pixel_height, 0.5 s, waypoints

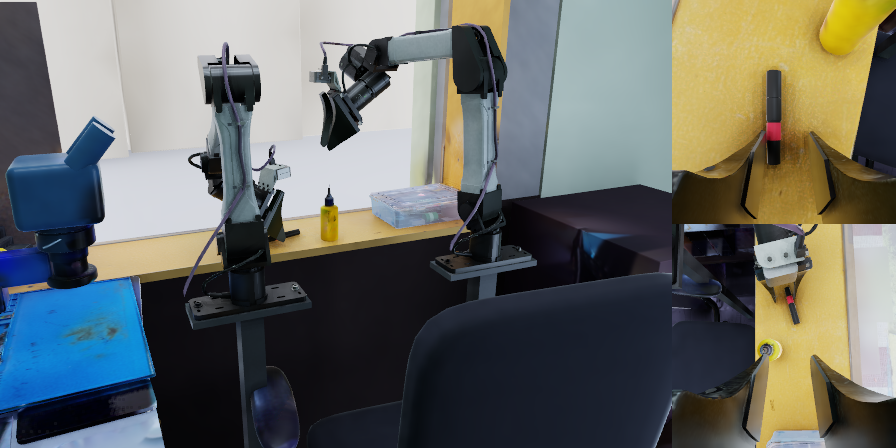R -21 251 1331, -76 58 -31, -36 3 93, 39. L -138 452 1271, 68 57 45, 58 -5 -81, 39. Camera 474, 0 32 95, 100 1 0

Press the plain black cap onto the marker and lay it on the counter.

R327141223500500500501 L265208085505500502501
